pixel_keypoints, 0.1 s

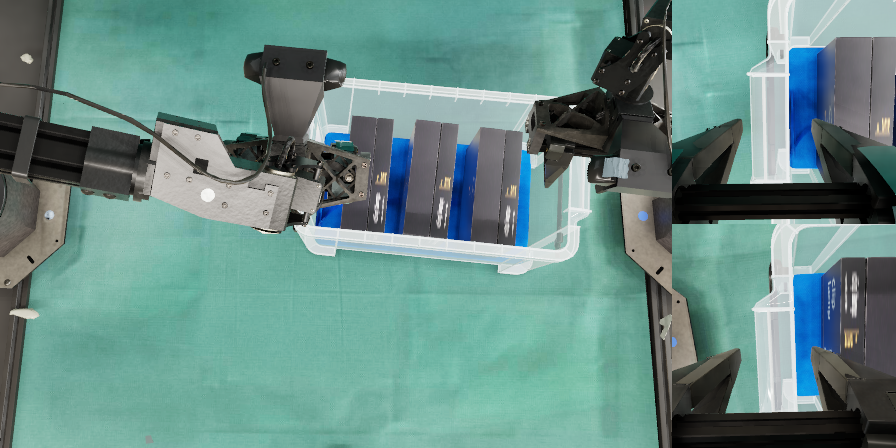R 269 -46 667, -3 59 81, -99 -12 5, 51. L -37 -72 678, 7 -24 97, 99 10 -5, 52. Camera 795, -2 -19 -98

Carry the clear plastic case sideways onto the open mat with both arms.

R779324507749444508723441504 L453433526478408524453405519
